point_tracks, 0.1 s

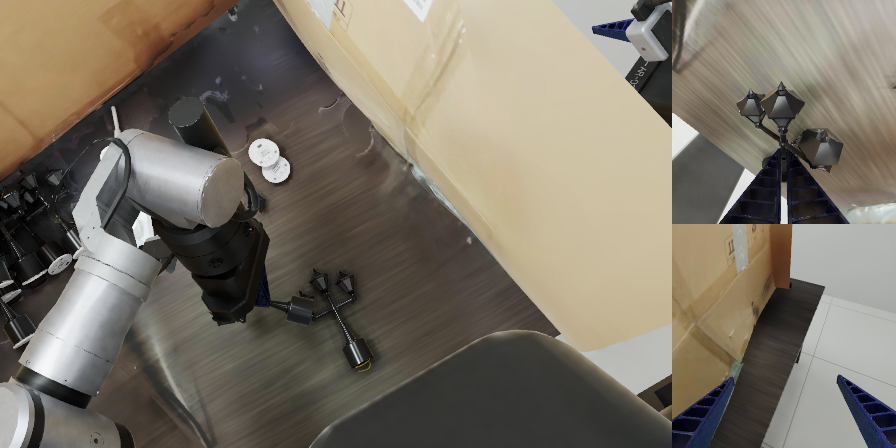R 267 -178 844, -66 -35 66, 59 -79 18, 103. L -91 94 936, 18 49 85, 17 -87 47, 7. Camera 1013, 0 -23 -97
0: (678.4, 90.0, 0.765)
1: (545.2, 107.0, 0.834)
2: (604.1, 24.1, 0.855)
10: (234.0, 255.8, 0.834)
11: (265.0, 290.0, 0.942)
12: (260.3, 310.1, 0.930)

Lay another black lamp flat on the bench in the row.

10: (248.8, 274.4, 0.837)
11: (270.8, 316.7, 0.940)
12: (262.7, 329.9, 0.931)
